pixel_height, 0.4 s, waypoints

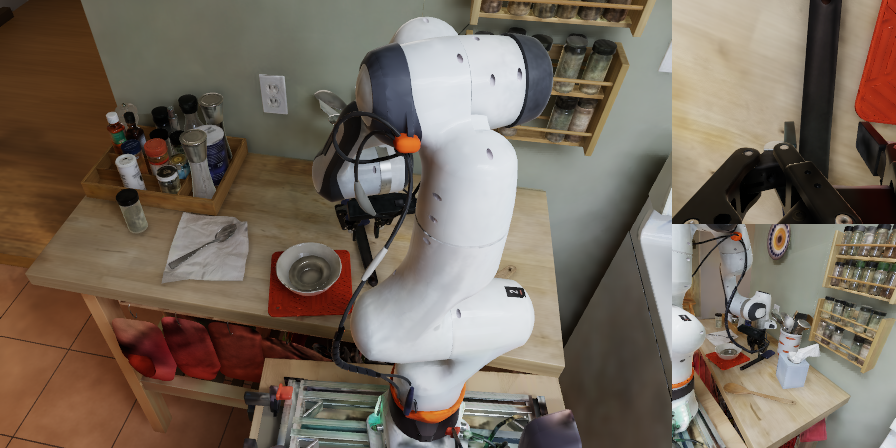R 68 905 860, 0 100 0, -99 0 -16, 49. Camera 964, 0 71 70, 100 0 0

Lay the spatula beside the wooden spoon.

R364243024500500500499
